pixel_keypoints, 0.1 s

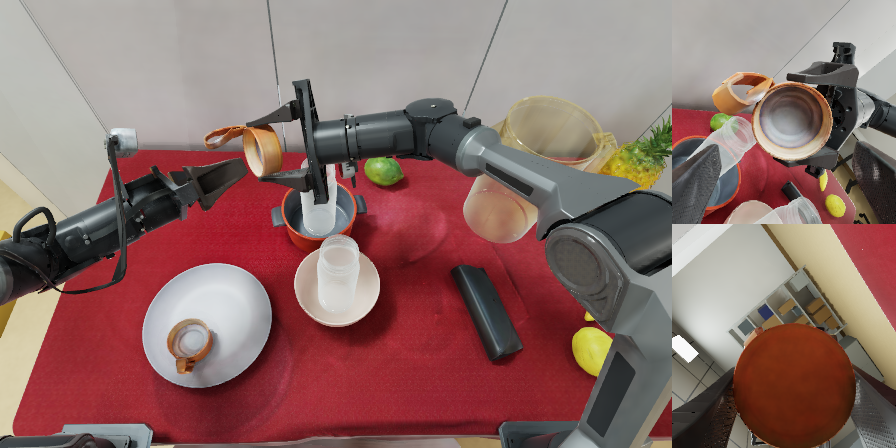R -101 -100 541, -98 9 18, 15 92 36, 67. L -147 -71 525, 77 -48 42, 51 6 -86, 90. Camera 702, 2 -53 -85

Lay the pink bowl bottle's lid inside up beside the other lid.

R511378508421354515432431504 L303483500403416504381424497
